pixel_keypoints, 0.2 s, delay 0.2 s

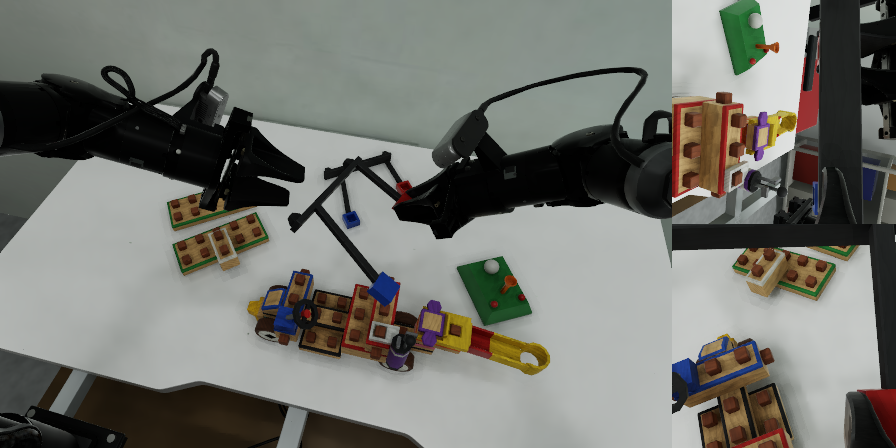R 95 -26 536, -73 12 67, 49 -58 65, 26. L -56 -45 464, 89 25 37, 45 -52 -73, 38. Camera 643, 0 -57 -82

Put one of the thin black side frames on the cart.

R670453475570486484576473455 L353400513472425507451472514
